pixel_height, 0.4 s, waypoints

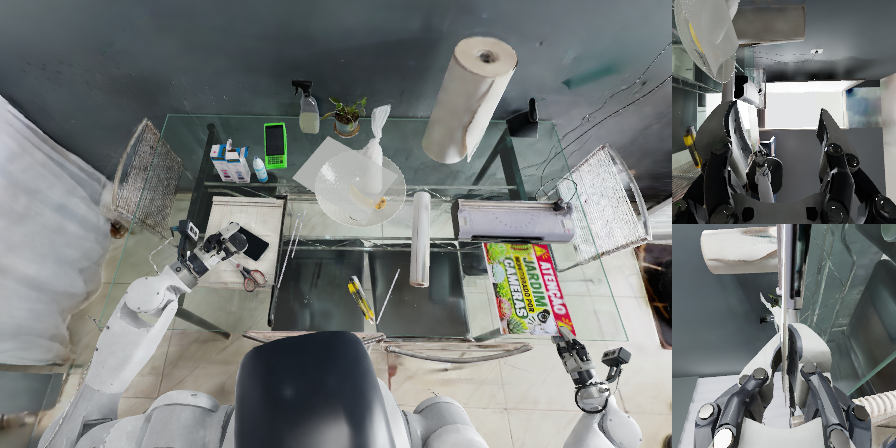R 636 979 157, -12 9 99, 1 100 -9, 2. L -243 766 360, 71 2 71, 1 -100 1, 63. Camera 1069, 0 90 45, 100 0 0

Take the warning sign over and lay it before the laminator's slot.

R551331041500500501498 L239232303500500500502
